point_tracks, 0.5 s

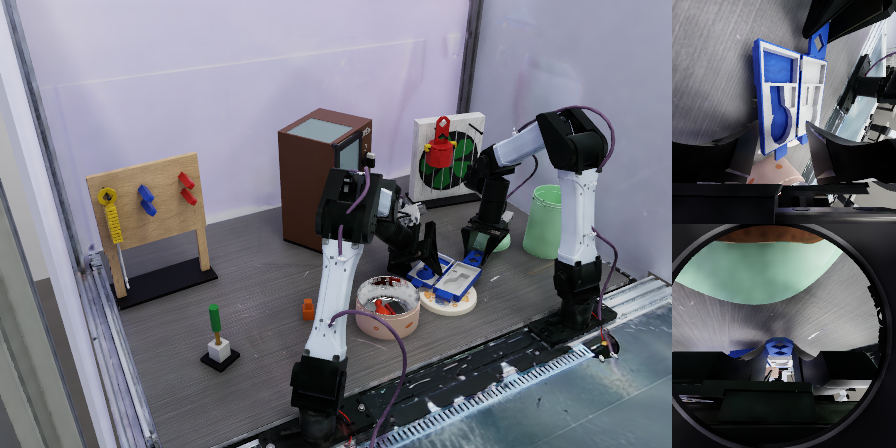R 341 82 1446, -15 94 31, 84 29 -47, 38. L 208 113 1376, 69 50 53, 70 -27 -66, 69. Camera 853, 0 -85 -52
0: (486.8, 211.0, 1.409)
1: (464.5, 253.8, 1.459)
2: (487.0, 261.2, 1.432)
10: (392.3, 247.8, 1.313)
11: (441.0, 268.1, 1.347)
12: (410.2, 276.6, 1.406)

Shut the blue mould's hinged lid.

0: (486.9, 211.0, 1.409)
1: (471.8, 256.2, 1.450)
2: (479.5, 258.7, 1.441)
10: (399.3, 229.8, 1.277)
11: (444.7, 252.8, 1.325)
12: (410.4, 257.5, 1.380)
